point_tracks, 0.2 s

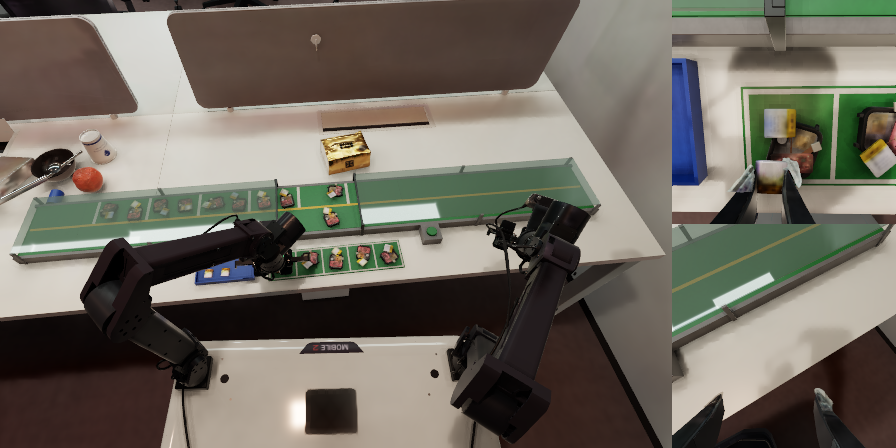R 417 38 809, 26 -7 96, 91 35 -22, 57. L -151 110 913, -5 29 96, 100 -6 7, 19. Camera 866, 1 -54 -84
0: (537.3, 248.6, 0.694)
1: (505.1, 234.9, 0.818)
2: (540.3, 247.3, 0.801)
10: (270.2, 257.9, 0.799)
11: (283.8, 267.0, 0.915)
12: (268.4, 268.1, 0.912)

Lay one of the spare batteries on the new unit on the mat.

0: (537.3, 248.6, 0.694)
1: (504.8, 234.9, 0.818)
2: (540.4, 247.5, 0.801)
10: (274.2, 256.8, 0.799)
11: (284.4, 265.1, 0.915)
12: (276.4, 265.7, 0.914)
